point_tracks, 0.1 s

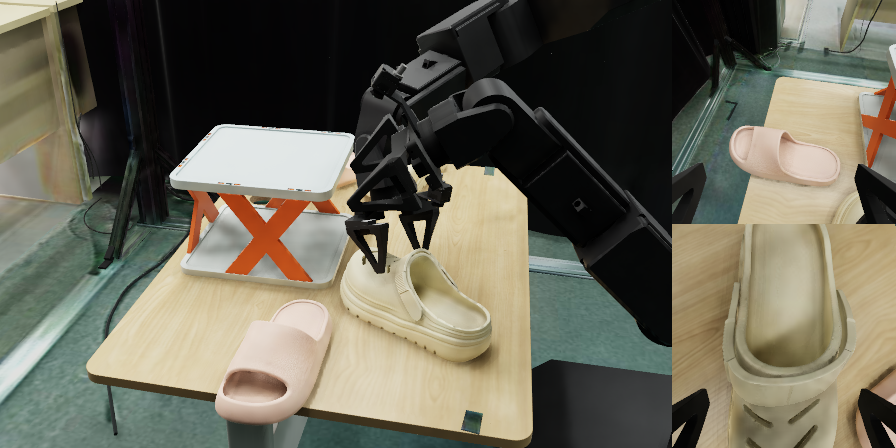R 97 51 1079, 18 98 6, -68 17 -72, 99. L 28 -49 848, -85 45 30, 5 -48 87, 99. Camera 653, 0 -88 -48
0: (386.6, 179.0, 1.071)
1: (424.6, 250.4, 1.121)
2: (375.4, 266.7, 1.036)
10: (450.8, 133.2, 0.812)
11: (360.6, 162.0, 0.900)
12: (358.3, 205.9, 0.796)

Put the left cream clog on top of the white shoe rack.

0: (391.4, 201.1, 1.072)
1: (428.8, 271.4, 1.122)
2: (381.0, 289.5, 1.038)
10: (450.7, 133.0, 0.812)
11: (360.5, 161.7, 0.900)
12: (358.1, 205.7, 0.796)
